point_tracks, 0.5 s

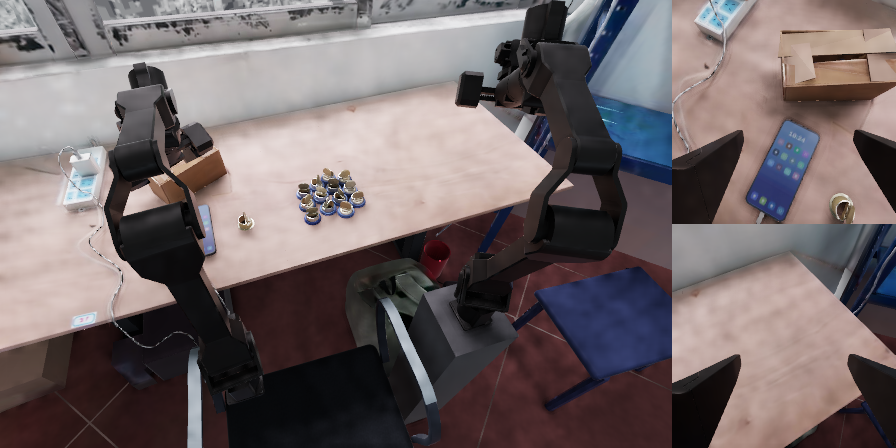R 334 -256 714, 11 -15 98, 99 14 -9, 86. L -362 -116 729, -39 26 88, 69 -55 47, 86. Camera 658, 0 -64 -77
0: (519.0, 88.2, 0.597)
1: (469.5, 99.2, 0.719)
2: (521.4, 104.7, 0.710)
10: (163.8, 143.6, 0.623)
11: (188.9, 158.1, 0.754)
12: (143.3, 181.9, 0.705)

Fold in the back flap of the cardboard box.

0: (519.0, 88.2, 0.597)
1: (469.5, 99.3, 0.719)
2: (521.5, 104.8, 0.710)
10: (163.1, 143.8, 0.622)
11: (187.7, 158.3, 0.753)
12: (142.2, 182.4, 0.703)
